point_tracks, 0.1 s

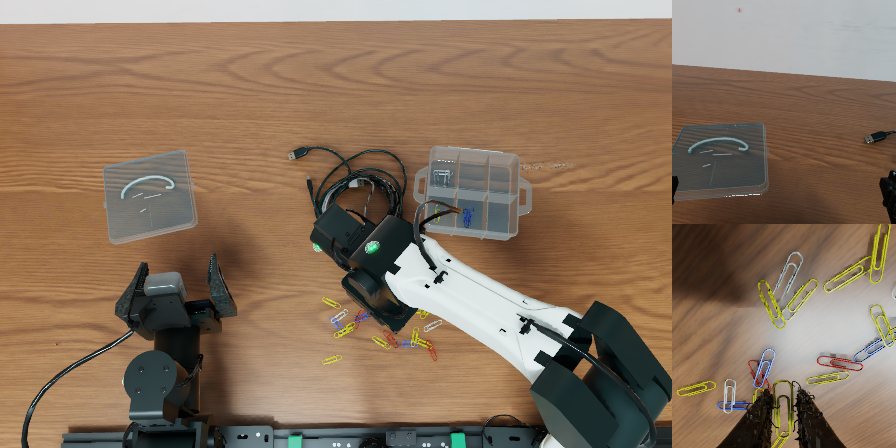R 68 118 832, 5 35 93, 73 62 -27, 7. L -213 59 763, -10 -88 46, 99 -12 -2, 86. Camera 897, -3 -34 -94
0: (384.3, 283.2, 0.720)
1: (374.8, 297.9, 0.835)
2: (388.6, 309.9, 0.828)
10: (177.0, 354.7, 0.708)
11: (217.9, 262.6, 0.762)
12: (141.1, 272.1, 0.764)

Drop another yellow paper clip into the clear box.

0: (400.7, 254.3, 0.723)
1: (389.8, 275.2, 0.837)
2: (401.3, 282.3, 0.833)
